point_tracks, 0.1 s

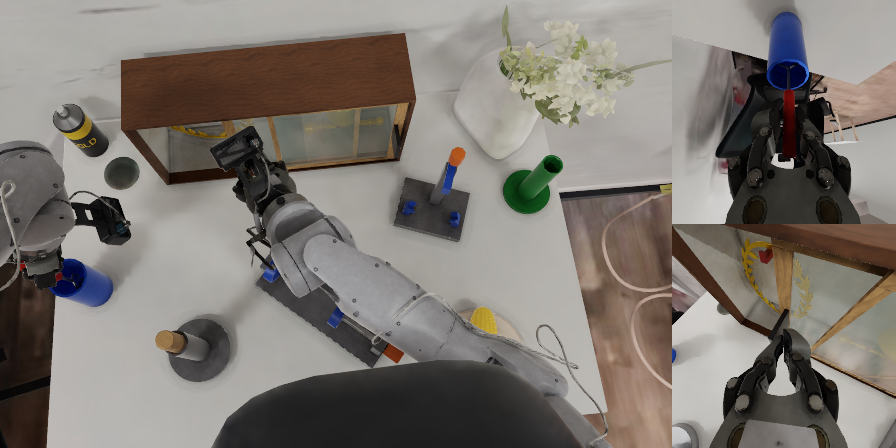R -144 -103 901, -48 -59 64, 84 -51 16, 0. L -431 72 820, -37 43 83, 42 87 -26, 16. Camera 975, 0 -28 -96
0: (277.5, 202.8, 0.824)
1: (241.1, 163.5, 0.899)
2: (251.9, 157.3, 0.903)
10: (35.9, 240.4, 0.721)
11: (45.8, 284.1, 0.816)
12: (38.9, 262.5, 0.825)

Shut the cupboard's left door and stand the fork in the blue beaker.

0: (259.3, 203.7, 0.824)
1: (221.3, 165.7, 0.898)
2: (231.8, 159.1, 0.901)
10: (41.0, 242.4, 0.733)
11: (48.5, 280.0, 0.830)
12: (44.6, 268.0, 0.835)
